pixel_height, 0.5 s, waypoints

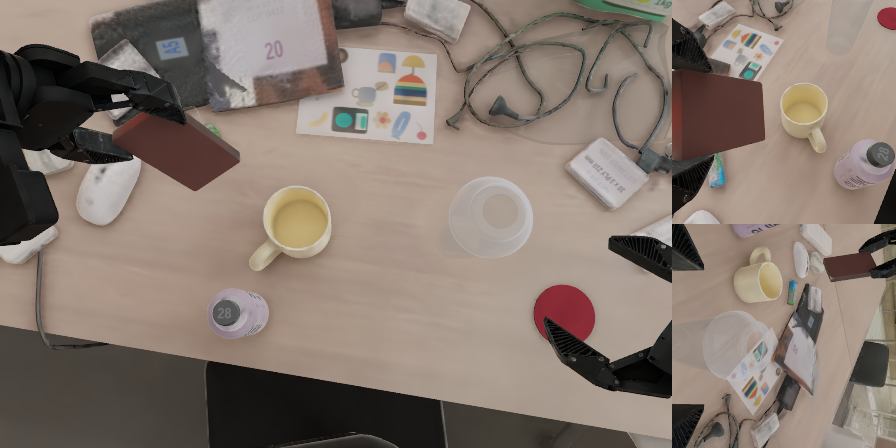R 248 575 49, -65 49 58, 66 -1 75, 108. L -191 539 189, 42 90 10, -83 43 -35, 76. Camera 807, 0 99 17, 100 0 0

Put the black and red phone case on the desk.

R566271230499500500500 L142187193462460466485
